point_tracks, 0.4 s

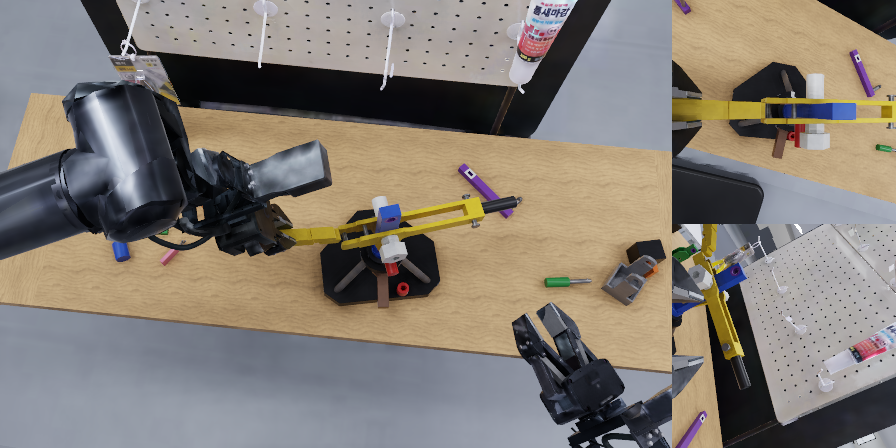R 251 121 846, -46 -82 34, 80 -22 56, 42. L -71 13 854, 37 25 90, 22 91 -35, 16. Camera 1164, 0 -36 -93
0: (592.8, 408.7, 0.806)
1: (520.5, 328.4, 0.829)
2: (551.9, 313.6, 0.864)
10: (231.9, 208.3, 0.746)
11: (282.7, 247.8, 0.847)
12: (277.0, 221.4, 0.860)

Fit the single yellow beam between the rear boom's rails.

0: (592.9, 408.6, 0.806)
1: (520.4, 328.4, 0.829)
2: (552.2, 313.5, 0.864)
10: (239.7, 207.7, 0.750)
11: (288.1, 241.1, 0.854)
12: (284.9, 226.6, 0.861)
